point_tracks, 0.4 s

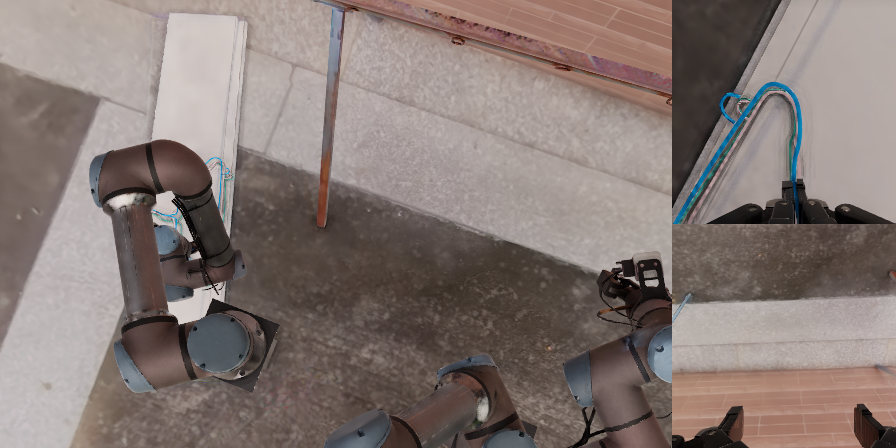R 529 102 1472, 16 -28 95, -93 -37 4, 88. L -435 89 2420, 0 16 99, -92 39 -6, 4. Camera 2508, 0 -16 -99
0: (649.9, 307.9, 1.359)
1: (665.3, 293.4, 1.470)
2: (607.5, 270.8, 1.475)
10: (177.9, 249.3, 2.302)
11: (181.9, 256.3, 2.420)
12: (189.6, 253.1, 2.421)

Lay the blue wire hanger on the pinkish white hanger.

10: (179.3, 250.7, 2.316)
11: (183.9, 257.4, 2.434)
12: (190.3, 254.6, 2.435)
